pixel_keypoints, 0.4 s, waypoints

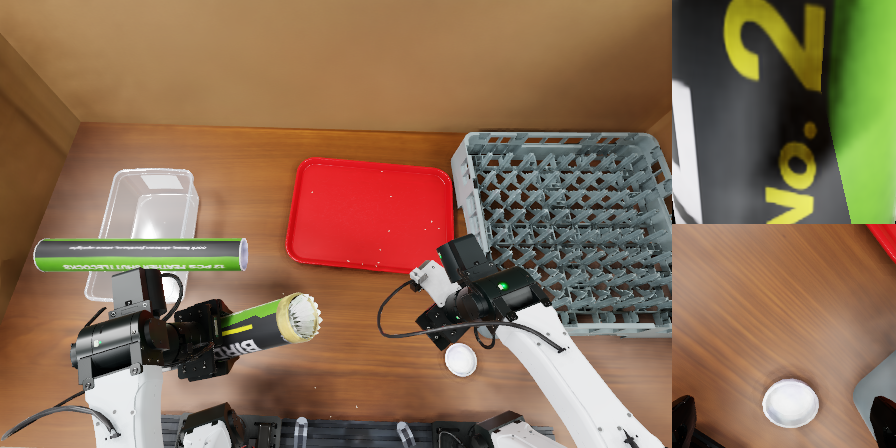R 204 175 735, -7 34 94, 76 -59 27, 85. L -183 194 658, 38 19 90, -20 -94 29, 68. Camera 891, 1 -41 -91

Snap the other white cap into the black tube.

R655659501605690504653650494 L344674504397643492400686509
